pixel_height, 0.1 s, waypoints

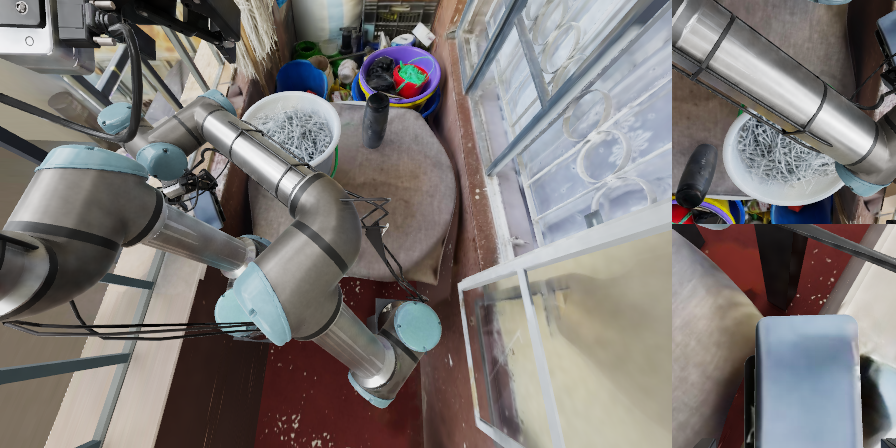R -434 694 360, 6 99 -12, -89 0 -45, 88. L -168 192 292, 1 88 47, -100 -2 6, 88. Camera 907, -3 93 38, 100 3 0

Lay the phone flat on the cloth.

R202204209500501501500
